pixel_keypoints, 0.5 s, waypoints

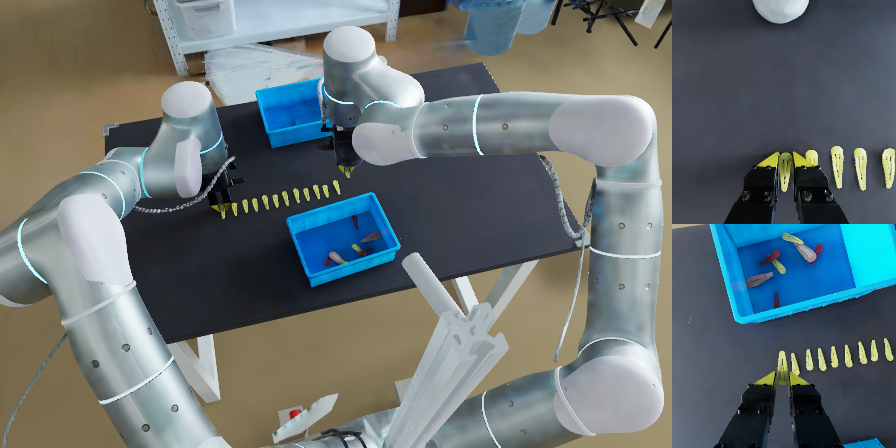R 26 -145 1270, 0 53 85, -100 8 -4, 12. L -292 -47 1306, 0 54 84, 98 -17 11, 12. Camera 1091, 0 -53 -85

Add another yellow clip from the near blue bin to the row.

R510389565514433561505435559 L377430500391471500382474500
